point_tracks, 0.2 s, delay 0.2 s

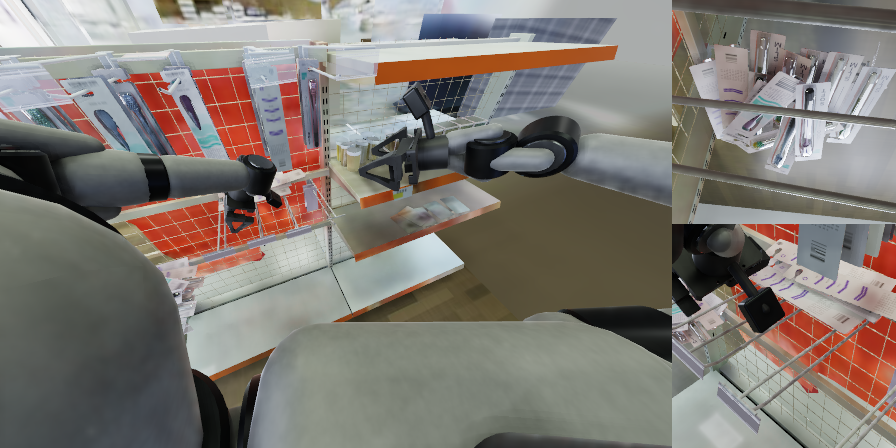R 71 -128 403, -88 -4 47, 38 -66 65, 89. L -290 -18 569, -48 66 58, 35 75 -56, 90. Base. Camera 1222, 0 -69 -72
0: (438.4, 152.7, 0.346)
1: (363.7, 174.0, 0.368)
2: (378.0, 149.2, 0.438)
10: (243.0, 185.2, 0.500)
11: (235.2, 232.7, 0.538)
12: (232.7, 204.3, 0.600)
base: (0.000, 0.000, 0.000)

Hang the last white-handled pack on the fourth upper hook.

0: (438.3, 152.5, 0.346)
1: (363.6, 173.8, 0.367)
2: (377.9, 149.0, 0.438)
10: (244.1, 180.1, 0.510)
11: (238.0, 227.2, 0.551)
12: (234.3, 199.8, 0.611)
